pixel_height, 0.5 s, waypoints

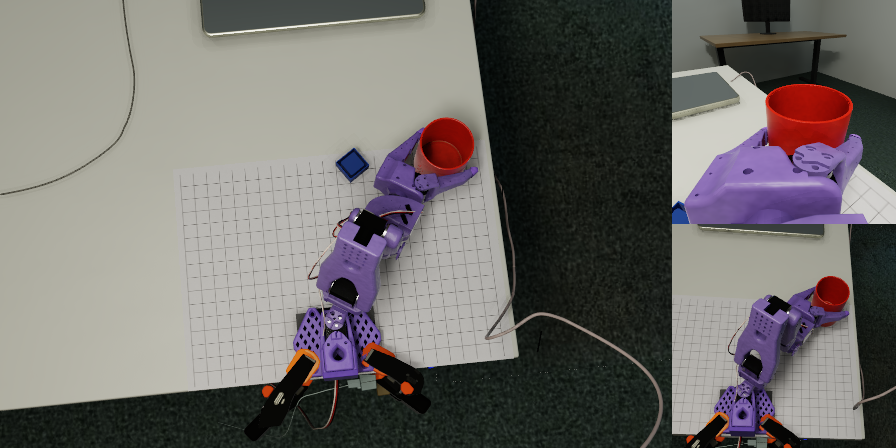R 126 1164 335, 45 21 87, 89 0 -46, 72. Camera 1219, 0 98 19, 100 0 0

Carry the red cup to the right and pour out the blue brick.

R431142055500499500513
